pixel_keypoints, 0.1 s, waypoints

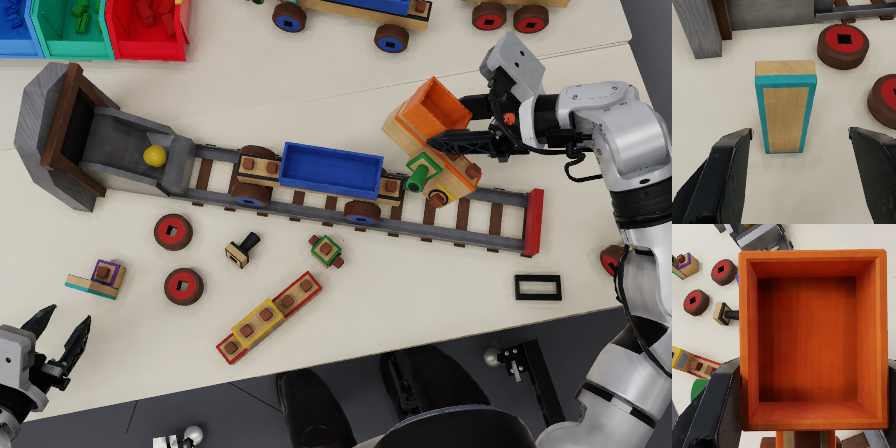R 121 -109 644, -82 -3 57, 43 -70 58, 52. L -330 116 715, 25 -70 67, 96 28 -8, 43. Camera 822, 0 -23 -97

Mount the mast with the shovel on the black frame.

R720343499604367517612342481 L166777504252658506202635506
